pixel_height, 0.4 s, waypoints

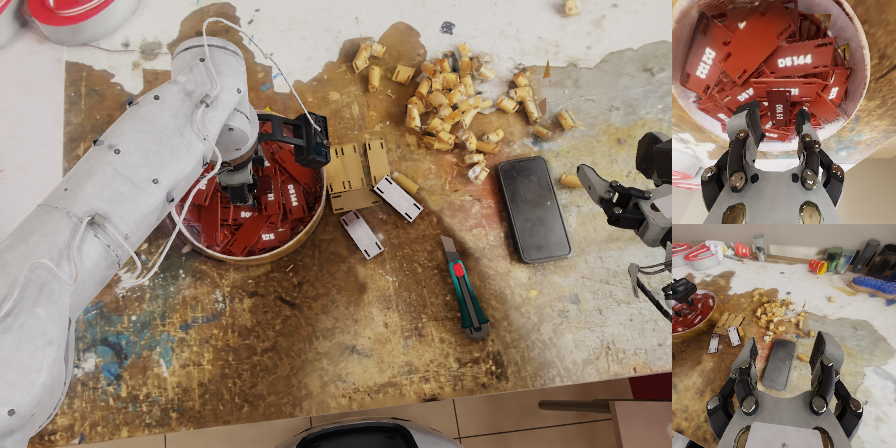R 318 610 264, -39 35 85, 91 1 41, 77. L -128 763 289, 1 100 0, 11 0 -99, 45. Camera 820, 0 96 29, 100 0 0

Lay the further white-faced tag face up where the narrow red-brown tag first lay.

R512173163461479468470 L230178097500495500501
